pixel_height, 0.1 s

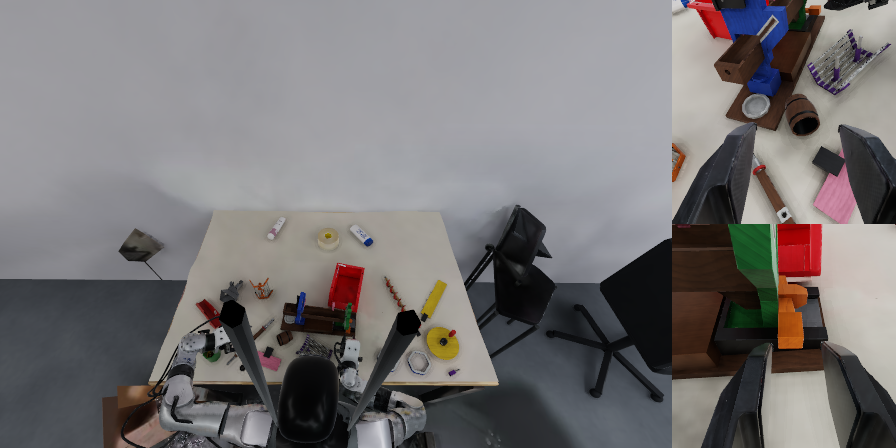R 53 1011 334, 6 35 94, 99 11 -10, 25. L -272 905 306, 83 46 32, 26 20 -95, 48. Camera 1061, 1 76 65, 100 -1 0

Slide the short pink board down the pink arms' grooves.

R348339047499499500499 L254338148509519512501
